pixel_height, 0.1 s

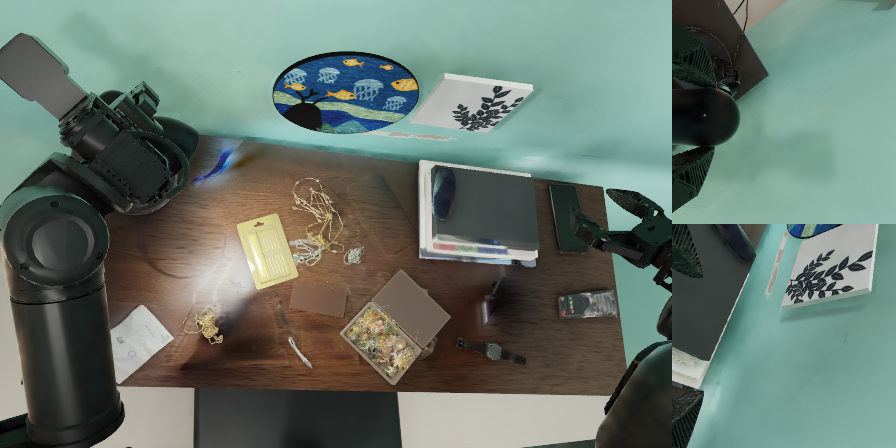R 617 671 271, -37 57 74, 90 2 43, 95. L -175 626 320, -25 77 59, 68 -30 67, 54. Camera 885, 21 94 26, 98 -22 0

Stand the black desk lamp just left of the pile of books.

L106101275502510501460
